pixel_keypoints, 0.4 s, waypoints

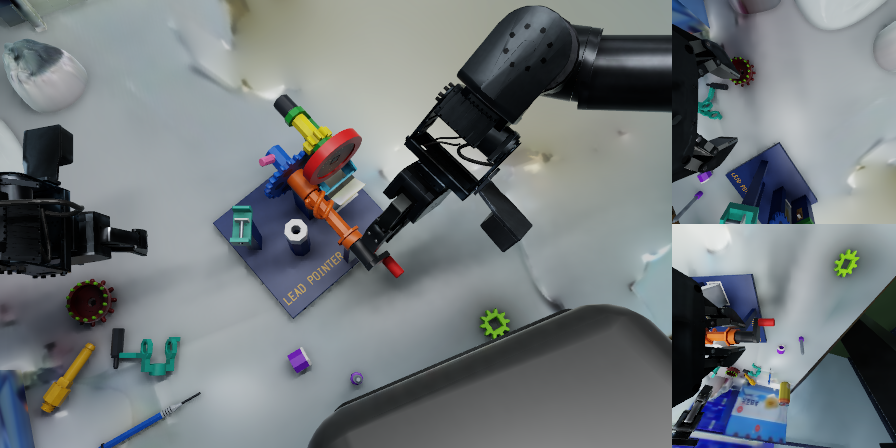R 60 15 753, -48 60 64, -57 34 -75, 32. L -314 39 778, 11 20 97, 99 -14 -9, 87. Camera 907, 0 -25 -97

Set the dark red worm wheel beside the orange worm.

R594430500554505502533527498 L212561548295565547222596534
